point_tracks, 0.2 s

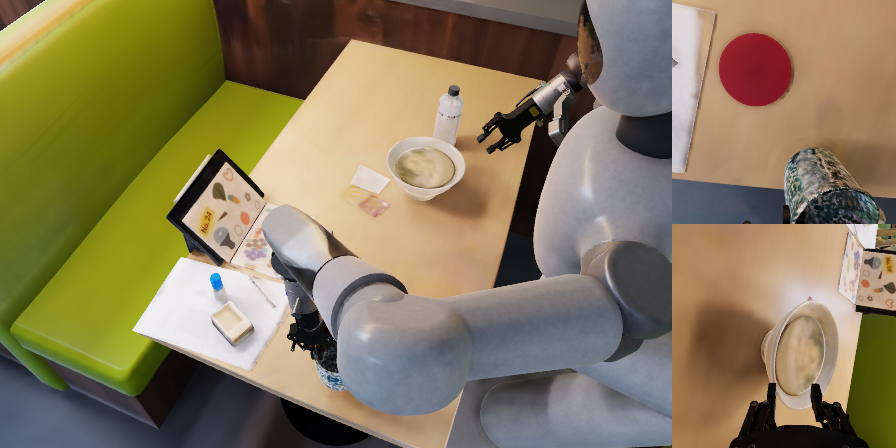R 363 -194 1241, -72 56 41, -69 -54 -48, 35. L -35 236 958, 12 78 62, 98 1 -20, 5. Camera 987, 0 -65 -76
0: (532.6, 109.7, 1.192)
1: (494.7, 149.4, 1.254)
2: (482.0, 135.2, 1.228)
10: (307.4, 307.9, 0.884)
11: (323.9, 352.6, 0.956)
12: (310.6, 351.8, 0.961)

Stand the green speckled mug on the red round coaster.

0: (532.6, 109.8, 1.192)
1: (494.8, 149.6, 1.255)
2: (481.9, 135.1, 1.228)
10: (308.4, 302.5, 0.890)
11: (322.4, 348.1, 0.961)
12: (312.0, 346.7, 0.966)
